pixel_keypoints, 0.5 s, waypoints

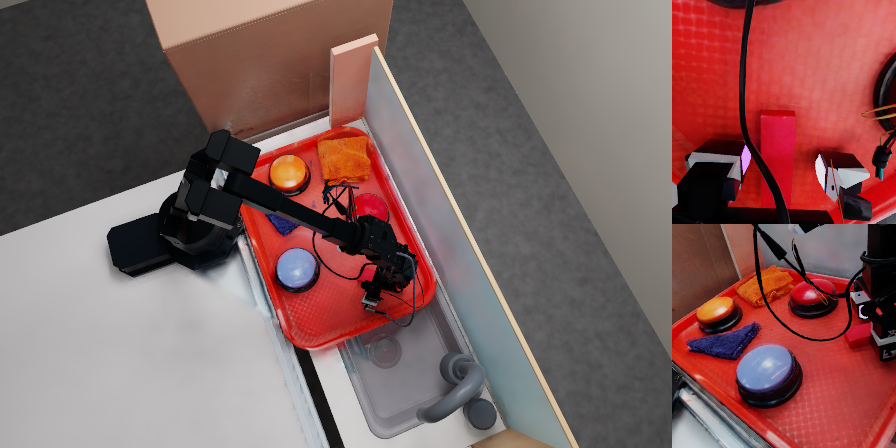R 77 92 805, -1 29 96, 28 -92 28, 50. Camera 831, 0 -27 -96

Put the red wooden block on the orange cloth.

R553559502542593509547567495
